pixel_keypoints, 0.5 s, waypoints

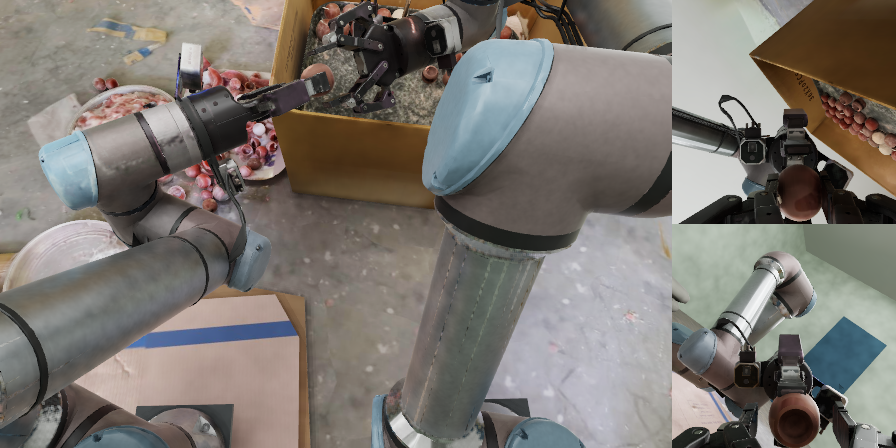R -18 -195 549, -83 44 -34, -30 -87 -39, 62. L -30 -186 545, 83 -44 34, -47 -22 85, 35. Camera 900, 1 -39 -92

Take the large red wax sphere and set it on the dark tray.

R556243500492306486482260515 L399337503478291476485289531
